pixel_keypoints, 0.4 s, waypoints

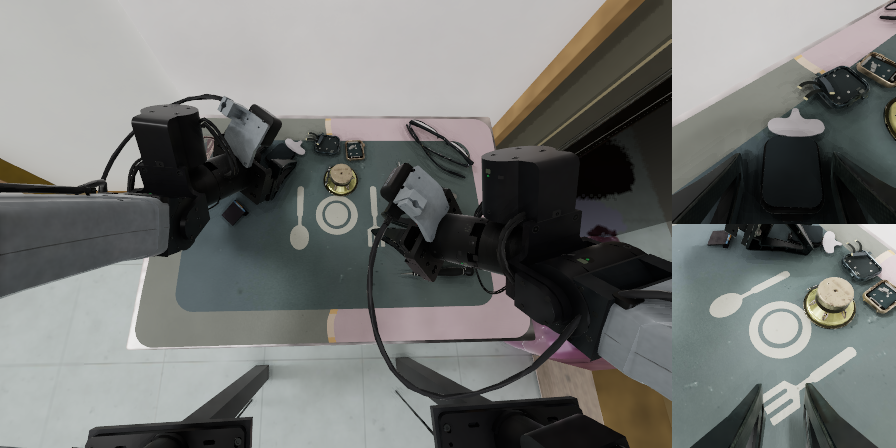R 71 2 418, -66 -14 74, 51 -81 30, 28. L -102 -118 494, 52 -44 73, 78 59 -19, 60. Camera 453, 4 -30 -95

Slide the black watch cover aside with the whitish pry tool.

R642535479545530466561484469 L395414495467407502431366501
